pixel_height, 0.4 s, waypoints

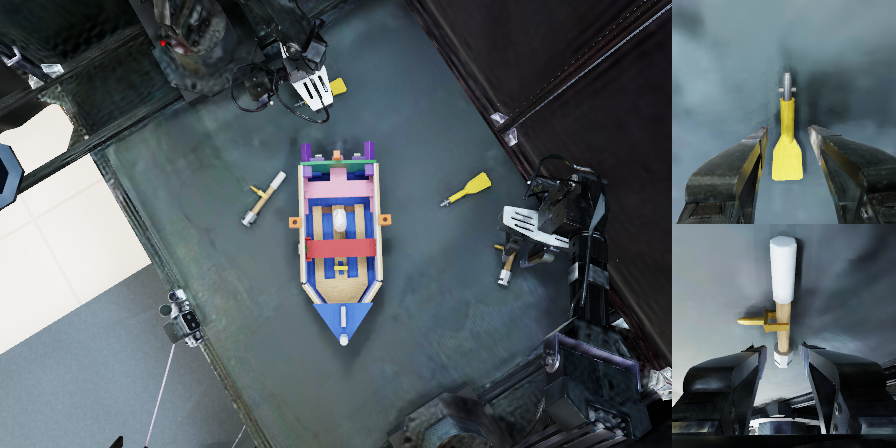R 351 831 11, -15 86 -48, 94 -2 -33, 29. L -49 837 352, 0 100 0, -43 0 90, 30. Camera 863, 0 100 9, 100 0 0

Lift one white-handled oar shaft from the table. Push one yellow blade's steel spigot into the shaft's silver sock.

R510263015498500501499 L314095014500500499499
